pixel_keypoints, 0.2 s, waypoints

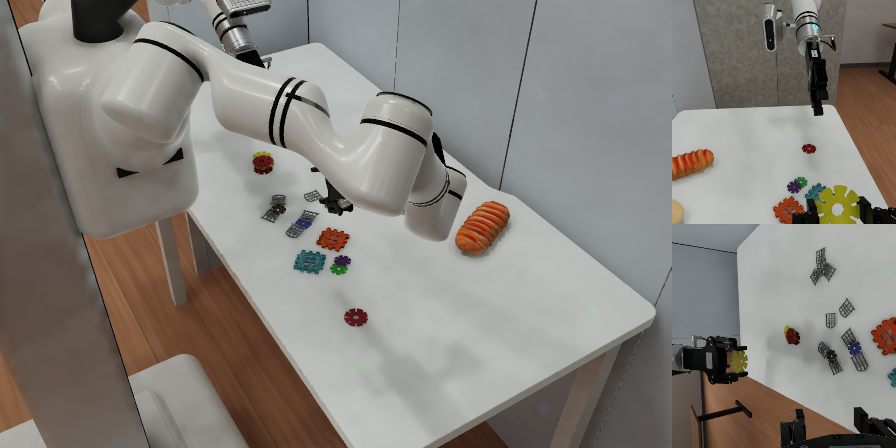R -21 -64 1145, -45 -10 89, 25 94 23, 49. L -112 -201 1295, 44 87 -23, -86 33 -39, 40. Camera 909, 0 -76 -65

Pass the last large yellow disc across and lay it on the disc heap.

R526461491489447501504507489 L412253515424346537447334533
